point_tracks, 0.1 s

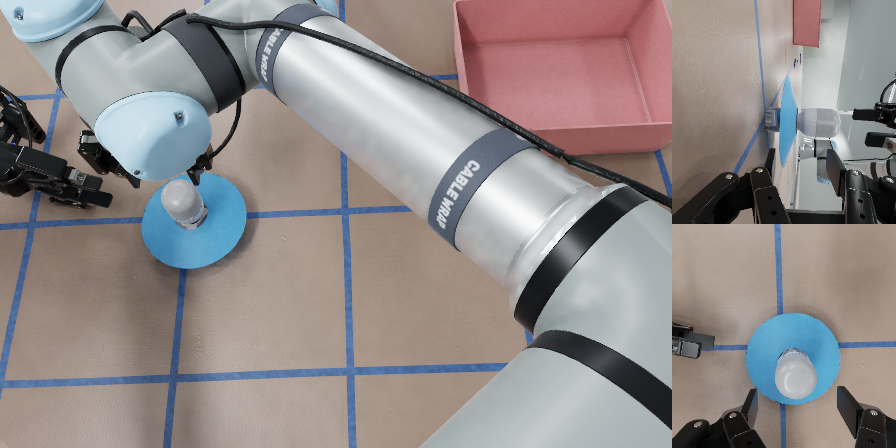R -215 -58 738, 4 39 92, 100 -3 -2, 74. L -343 -47 839, 97 24 -2, 8 -38 -92, 50. Camera 798, -4 -40 -91
0: (133.4, 127.1, 0.628)
1: (130.6, 180.1, 0.739)
2: (203.4, 177.4, 0.737)
10: (19.9, 172.1, 0.841)
11: (91.9, 181.0, 0.807)
12: (106.5, 201.8, 0.872)

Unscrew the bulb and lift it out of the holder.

0: (145.1, 143.4, 0.660)
1: (141.4, 192.7, 0.771)
2: (210.9, 189.5, 0.769)
10: (19.9, 171.9, 0.841)
11: (91.9, 180.8, 0.807)
12: (106.5, 201.7, 0.872)
